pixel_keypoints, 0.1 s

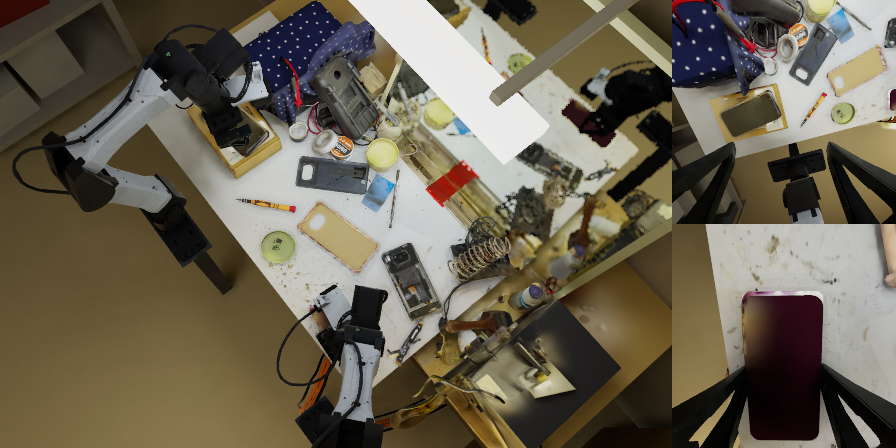R 13 223 1315, -20 4 98, 82 -55 19, 73. L -199 -205 1217, 22 20 95, 38 88 -28, 98. Camera 1338, 0 -30 -95

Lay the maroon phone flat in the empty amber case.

R519667493489672495522636493 L374308500411385499390306501
